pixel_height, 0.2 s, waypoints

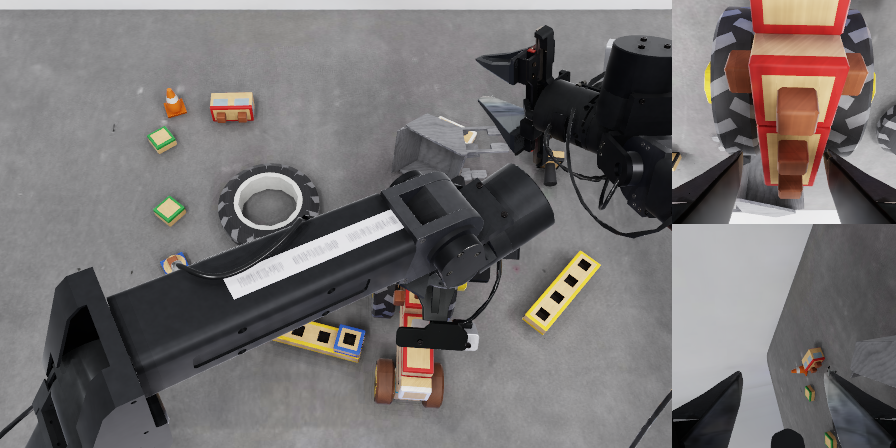R 179 508 497, -61 33 72, 22 94 -25, 51. L 103 581 319, 6 87 49, -100 2 7, 51. Camera 716, 1 86 51, 100 -1 0

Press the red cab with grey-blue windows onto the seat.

R486082207500500500501 L423247132500500502501
